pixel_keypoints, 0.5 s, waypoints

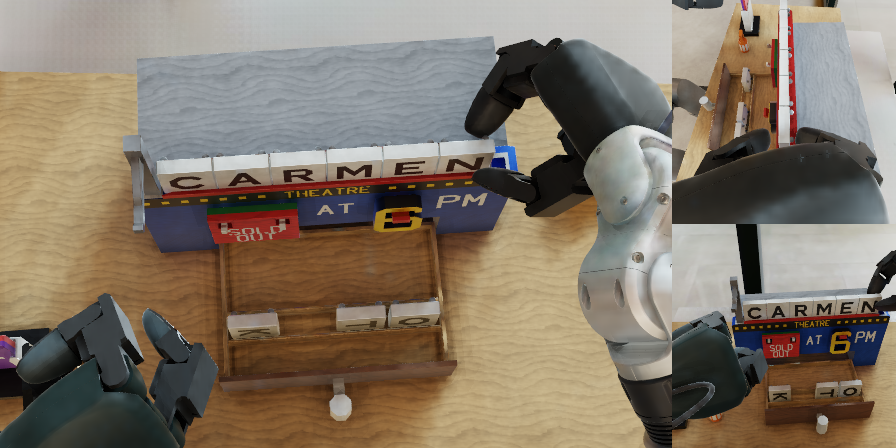R 97 -48 695, -74 26 63, -7 -95 31, 24, tips -26 63 124, -26 94 123, -58 39 54. L -131 60 659, -5 -67 74, 100 -4 3, 26, tips 14 63 125, 13 92 124, 46 35 50. Camera 880, 0 -31 -95

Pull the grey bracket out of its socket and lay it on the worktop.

R817299500651444499644340501t500501500i500499500 L281741444342492448253501447t500501500i500500500
